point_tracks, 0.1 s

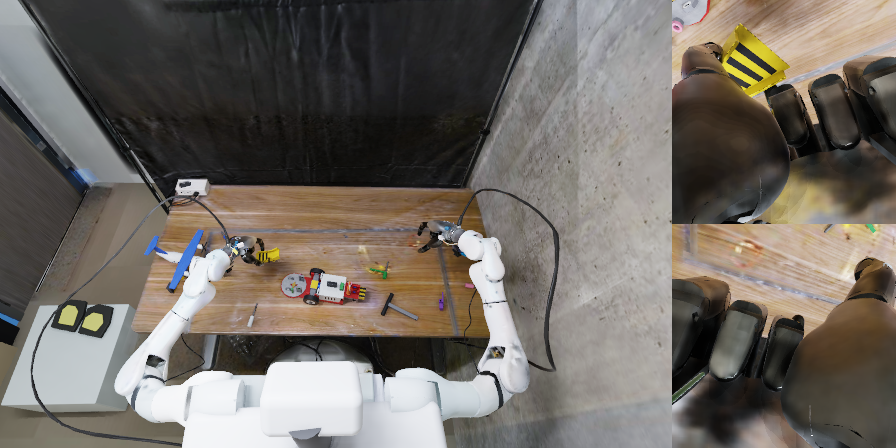R 317 70 1310, -35 56 75, -14 76 -63, 66, tips -35 -124 241, -33 -202 243, -7 -144 142, 13 -146 138, 32 -150 128. L -286 127 1355, 32 56 77, -16 -77 62, 47, tips -37 141 234, -38 201 235, -12 152 144, 5 158 133, 24 162 123. Camera 1373, 2 -55 -83
0: (440.5, 225.1, 1.219)
1: (421.7, 234.0, 1.337)
2: (421.9, 252.5, 1.283)
3: (-0.035, -0.124, 0.241)
4: (-0.033, -0.202, 0.243)
5: (-0.007, -0.144, 0.142)
6: (0.013, -0.146, 0.138)
7: (0.032, -0.150, 0.128)
10: (245.0, 241.1, 1.263)
11: (261.0, 250.2, 1.376)
12: (261.4, 264.8, 1.334)
13: (-0.037, 0.141, 0.234)
14: (-0.038, 0.201, 0.235)
15: (-0.012, 0.152, 0.144)
16: (0.005, 0.158, 0.133)
17: (0.024, 0.162, 0.123)

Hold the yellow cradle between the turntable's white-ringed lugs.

0: (440.4, 225.1, 1.219)
1: (421.7, 233.7, 1.337)
2: (421.9, 252.7, 1.282)
10: (244.7, 240.8, 1.262)
11: (260.8, 255.0, 1.360)
12: (260.9, 259.3, 1.348)
